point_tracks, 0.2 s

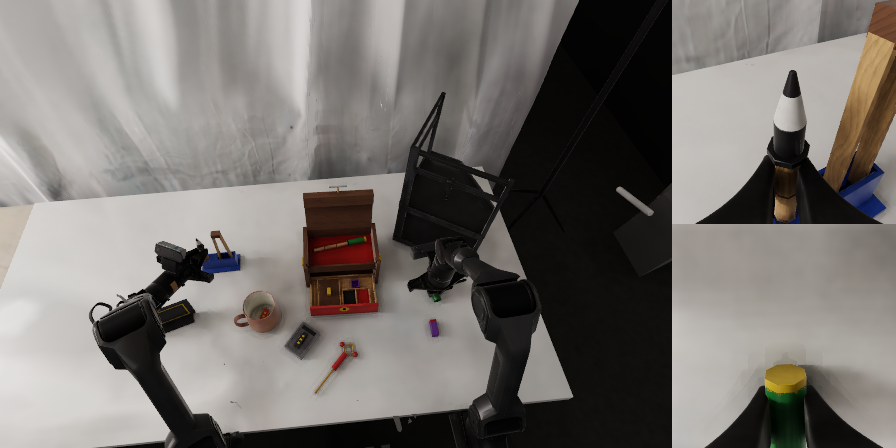R 268 183 1136, 2 57 82, 96 -23 14, 19. L -368 77 1131, 37 -52 77, 92 31 -23, 14. Camera 1057, -1 -57 -82
0: (442.1, 269.8, 1.037)
1: (427.1, 292.5, 1.134)
2: (440.4, 288.9, 1.139)
10: (171.7, 279.5, 1.039)
11: (206.7, 254.4, 1.127)
12: (196.1, 250.3, 1.135)

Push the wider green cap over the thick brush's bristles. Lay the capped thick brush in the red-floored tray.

0: (442.1, 269.8, 1.037)
1: (430.3, 291.6, 1.135)
2: (437.1, 289.7, 1.138)
10: (171.1, 279.3, 1.036)
11: (204.3, 253.3, 1.126)
12: (198.1, 250.8, 1.131)
